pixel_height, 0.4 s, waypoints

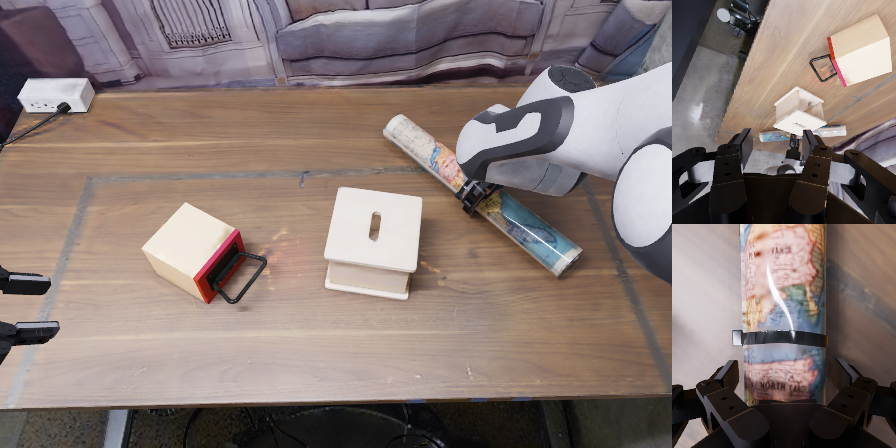R 291 767 592, -11 99 13, 76 0 65, 85. L -294 439 203, 63 71 32, -45 0 89, 45. Camera 792, 0 82 57, 100 0 0

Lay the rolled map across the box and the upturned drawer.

R483197025500500500447 L034308354500500500499
